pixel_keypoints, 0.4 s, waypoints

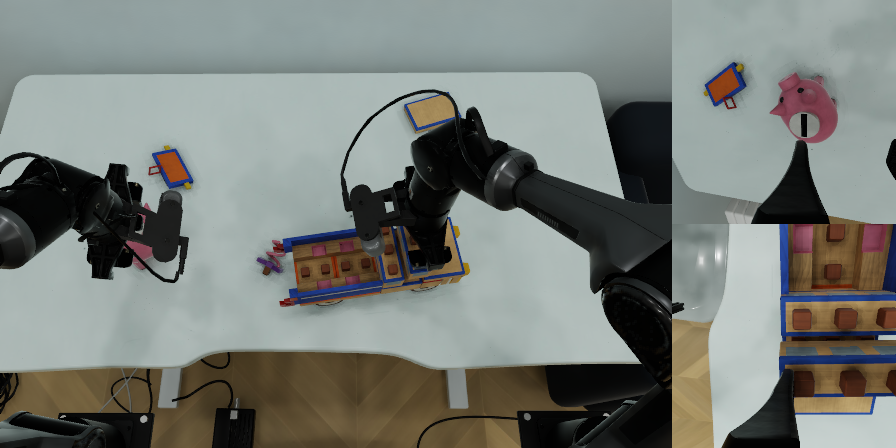R 114 19 747, 0 42 91, -15 -90 41, 77. L -286 8 721, -7 16 98, -8 98 -17, 58. Camera 854, 1 -40 -92

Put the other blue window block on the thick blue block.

R589469517580551527571498503 L263485500292551500300468500
